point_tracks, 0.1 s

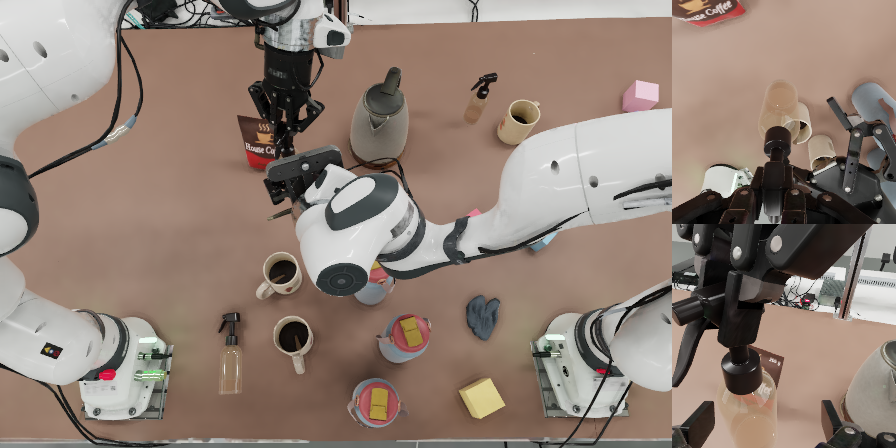R -70 -122 839, -23 -57 79, 95 -30 7, 86. L -94 -156 759, -15 68 72, 92 37 -16, 15. Camera 1036, -2 -36 -93
0: (312.1, 193.6, 0.744)
1: (275.2, 170.7, 0.835)
2: (326.1, 155.5, 0.842)
10: (288.3, 75.5, 0.673)
11: (292.6, 140.7, 0.756)
12: (275.1, 134.2, 0.762)

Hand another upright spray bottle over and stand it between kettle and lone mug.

0: (303.8, 192.3, 0.760)
1: (267.6, 171.1, 0.851)
2: (317.6, 156.5, 0.861)
10: (288.3, 75.4, 0.673)
11: (288.8, 139.3, 0.758)
12: (278.8, 135.5, 0.761)
